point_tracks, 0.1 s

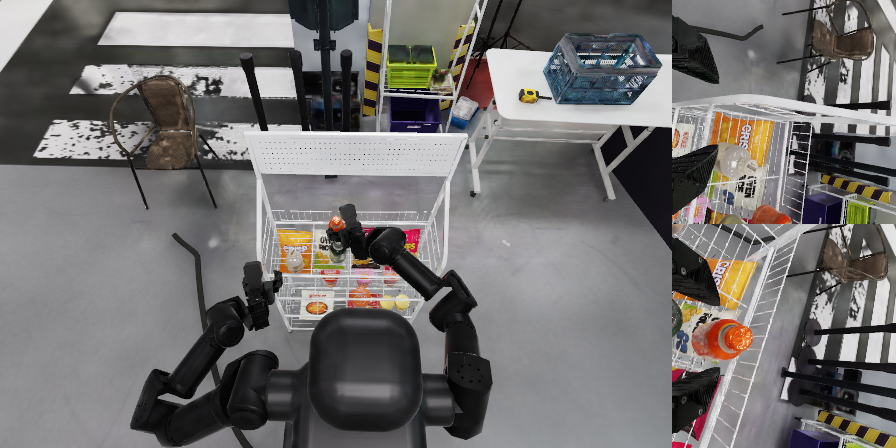R 15 7 1394, -26 -25 93, 94 -30 18, 66. L -244 166 1246, -11 -32 94, 99 -13 7, 66. Camera 1362, -1 -51 -86
0: (349.1, 234.6, 1.282)
1: (329.4, 229.1, 1.386)
2: (350.5, 222.4, 1.402)
10: (261.7, 290.1, 1.133)
11: (277.1, 270.9, 1.249)
12: (251.9, 274.5, 1.243)

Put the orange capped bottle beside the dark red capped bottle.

0: (348.7, 233.8, 1.287)
1: (329.2, 228.3, 1.391)
2: (350.4, 221.7, 1.406)
10: (261.7, 290.1, 1.133)
11: (277.2, 270.9, 1.249)
12: (251.8, 274.5, 1.243)
